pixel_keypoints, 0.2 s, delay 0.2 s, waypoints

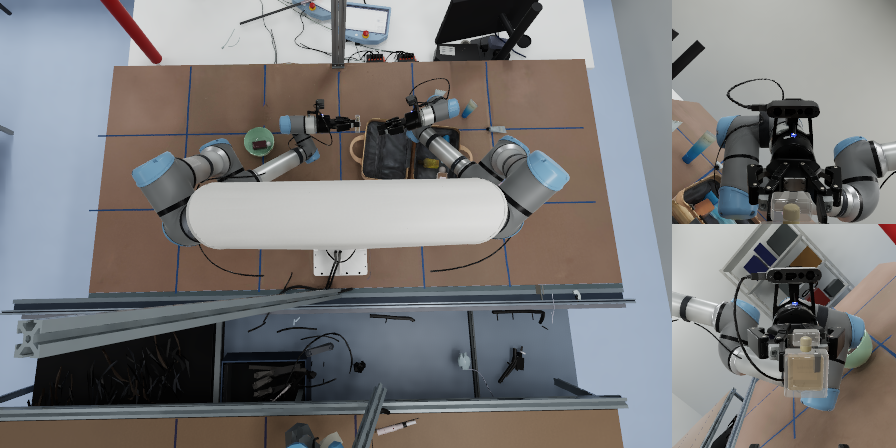R 190 -407 1440, -96 24 17, 0 -57 82, 55. L 88 -432 1426, 100 -3 2, 3 56 -83, 32. Camera 1620, 0 -18 -98

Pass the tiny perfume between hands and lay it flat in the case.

R570347500544365495542355502 L494351499522352507522349488
